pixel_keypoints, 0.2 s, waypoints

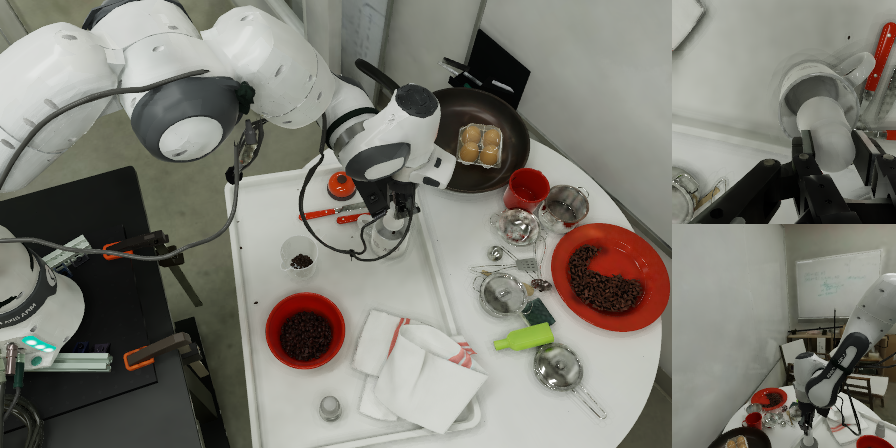R 123 -34 1231, -1 47 88, -39 -82 43, 33. Camera 1252, 0 -46 -89

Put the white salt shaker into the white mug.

R564442528561493532557481520
